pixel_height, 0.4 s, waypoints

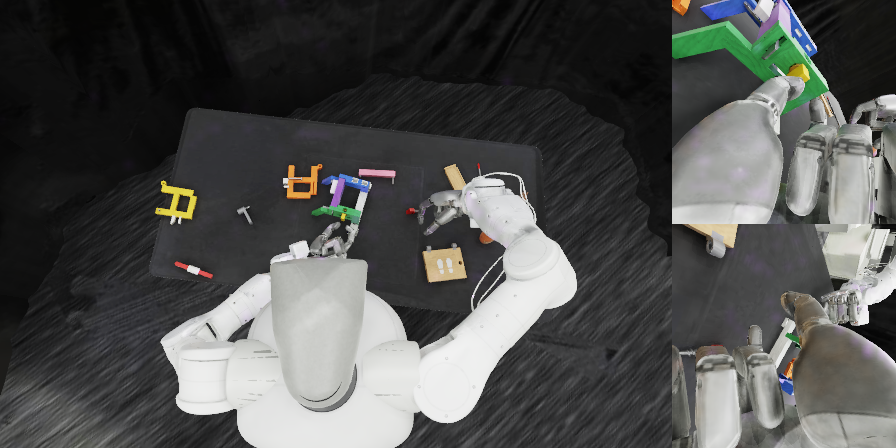R 257 1190 359, -42 71 -57, 13 -58 -81, 38, tips -48 -72 200, -45 -120 200, -24 -78 98, -3 -82 92, 18 -87 80. L 12 1199 365, 36 -17 92, 92 -7 -38, 17, tips -42 80 195, -42 103 194, -25 75 101, -5 78 96, 15 80 86. Camera 1288, -1 96 30, 100 1 0

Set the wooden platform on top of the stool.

R434240056487490493499t500500500i500501500r500500500 L343226090500500500503t500500500i500500500l500500500
